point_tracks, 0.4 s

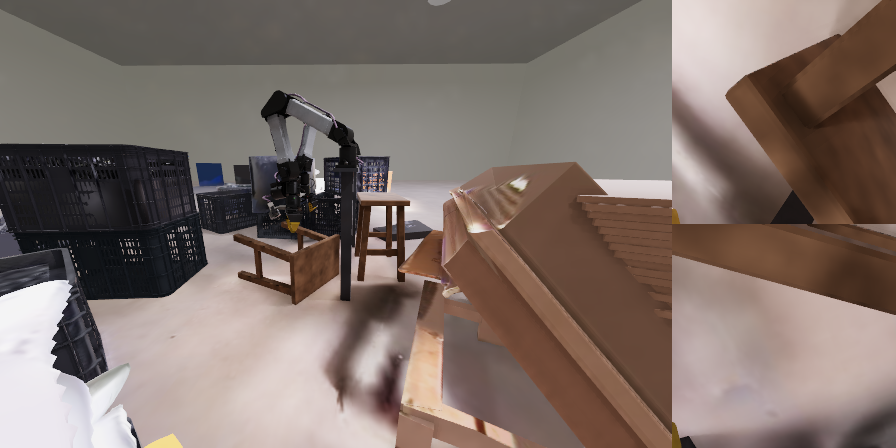R -176 -85 1184, -4 95 30, -93 -15 34, 76. L -172 20 864, 3 99 -14, -27 15 95, 75. Camera 545, 0 -97 -26
0: (304.3, 187.1, 1.148)
1: (312.1, 209.9, 1.168)
2: (296.9, 207.7, 1.201)
10: (293.6, 200.1, 0.881)
11: (292.8, 230.3, 0.909)
12: (294.8, 227.3, 0.819)

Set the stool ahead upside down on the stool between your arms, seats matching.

0: (296.7, 191.6, 1.157)
1: (308.4, 212.1, 1.192)
2: (291.1, 214.6, 1.167)
10: (303.1, 203.2, 0.896)
11: (291.2, 230.6, 0.916)
12: (303.3, 231.6, 0.843)
